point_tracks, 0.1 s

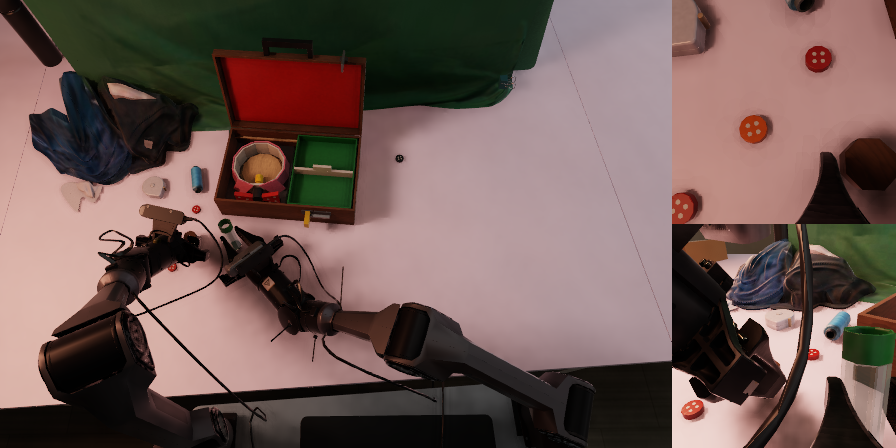R -216 28 927, -66 -64 39, 75 -57 33, 28. L -318 33 950, 10 -19 98, 98 21 -6, 37. Camera 903, -2 -42 -91
0: (266.8, 277.2, 0.880)
1: (222.9, 244.2, 0.919)
2: (241.8, 231.1, 0.935)
10: (160.5, 253.9, 0.833)
11: (200.5, 242.2, 0.948)
12: (174.9, 236.5, 0.952)

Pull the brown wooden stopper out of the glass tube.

0: (266.7, 277.2, 0.879)
1: (225.0, 242.8, 0.920)
2: (239.8, 232.4, 0.933)
10: (152.3, 258.2, 0.812)
11: (194.8, 247.1, 0.927)
12: (168.8, 240.9, 0.931)
